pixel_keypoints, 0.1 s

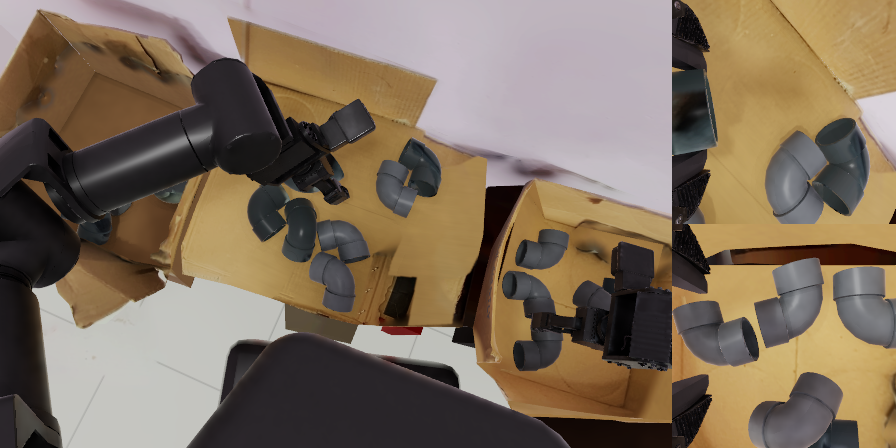R 408 198 809, 0 25 97, 96 28 -7, 71. L -12 -103 831, 26 -4 96, 48 87 -10, 67. Camera 864, 0 -24 -97

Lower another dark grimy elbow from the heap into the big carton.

R762655442693645450751669452 L458395474488419480474388475
